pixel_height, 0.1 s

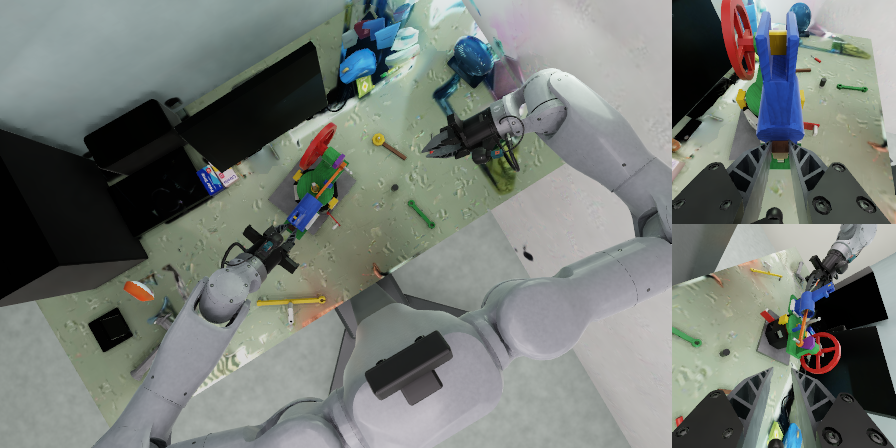R 204 905 196, -78 57 -25, -62 -71 33, 18. L -103 989 30, 44 71 56, 79 0 -62, 16. Camera 1154, 0 100 4, 100 0 0

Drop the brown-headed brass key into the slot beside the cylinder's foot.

R429152249500500500499 L291230159500500500484
